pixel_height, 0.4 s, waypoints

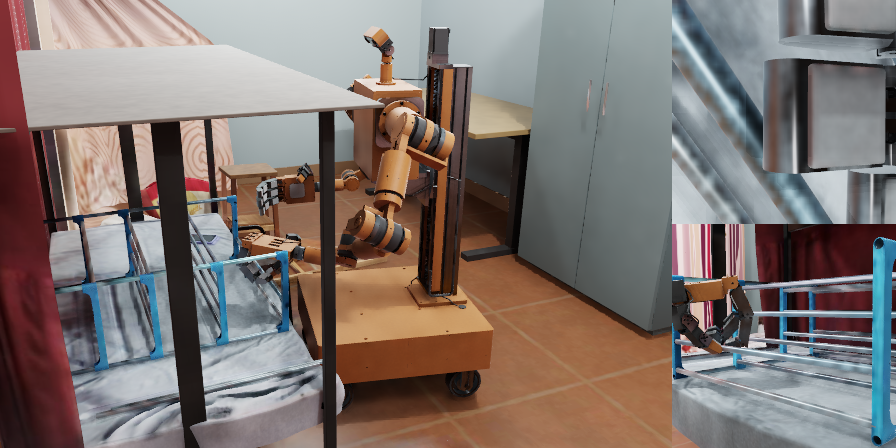R -179 748 2459, 23 -12 -97, 56 -80 23, 114, tips -130 -31 146, -226 -161 109, -204 -194 105, -175 -219 94. L -234 874 1888, -1 100 3, -84 1 -55, 0, tips -139 68 119, -121 92 110, -67 84 91, -45 108 82. Base. Camera 964, 0 34 94, 100 0 0

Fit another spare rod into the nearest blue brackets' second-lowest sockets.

R291189216500500500499t499499500i501500500m500500500r500500500 L263279089500500500500t499500499i499501500r500500500 B500500500
